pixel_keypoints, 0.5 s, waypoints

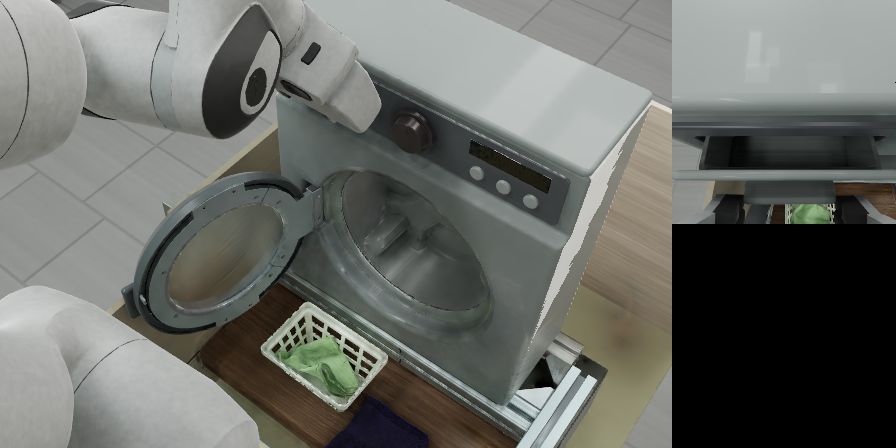R -30 -136 904, 27 32 91, 78 48 -40, 49. Camera 1041, 0 -64 -77

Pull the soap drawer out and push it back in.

R404261471424325474470364476
